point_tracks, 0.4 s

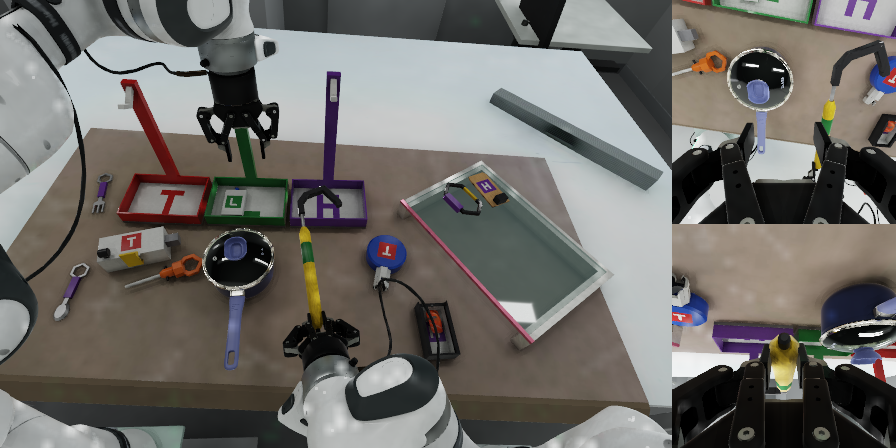R -37 185 681, -17 -26 95, -98 10 -15, 25. L -173 -134 678, -2 72 69, 98 -11 14, 60. Camera 851, 5 -57 -82
0: (325.4, 357.6, 0.567)
1: (328.2, 317.5, 0.685)
2: (305.4, 320.8, 0.678)
10: (235.6, 94.1, 0.595)
11: (267.7, 153.2, 0.683)
12: (225.3, 156.5, 0.672)

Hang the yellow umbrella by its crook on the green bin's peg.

0: (331.8, 366.6, 0.603)
1: (329.4, 334.8, 0.722)
2: (319.5, 336.0, 0.720)
10: (235.5, 94.1, 0.595)
11: (267.5, 153.2, 0.684)
12: (225.3, 156.5, 0.672)
